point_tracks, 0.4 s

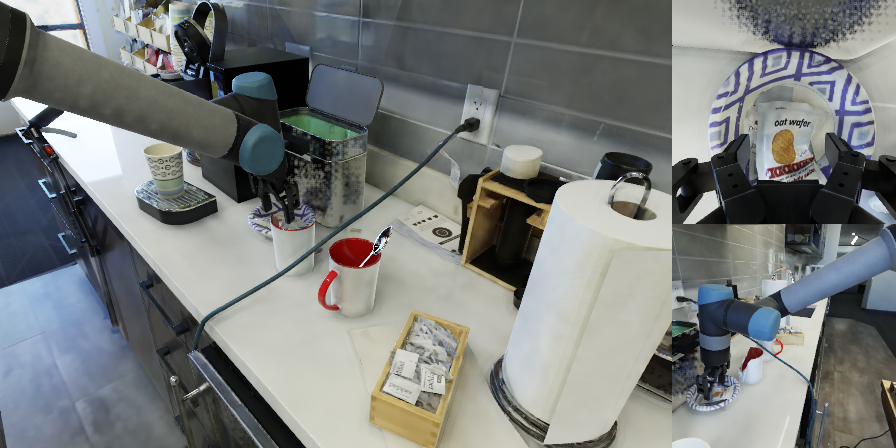R -129 -27 970, 8 80 60, 74 36 -57, 66. Camera 528, 2 -86 -52
0: (269.2, 164.9, 0.898)
1: (265.8, 205.5, 0.994)
2: (291.3, 218.6, 0.946)

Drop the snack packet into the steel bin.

0: (270.0, 174.5, 0.909)
1: (265.7, 213.8, 1.005)
2: (291.5, 227.2, 0.957)
